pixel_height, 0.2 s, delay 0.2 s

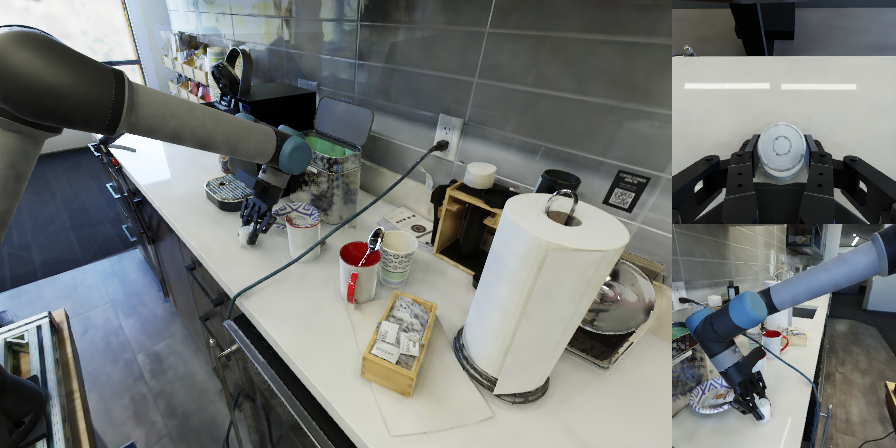R -227 518 752, -41 84 -36, -66 0 75, 38. Camera 545, 1 54 84, 100 -2 0

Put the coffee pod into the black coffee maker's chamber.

R246230043529500467463
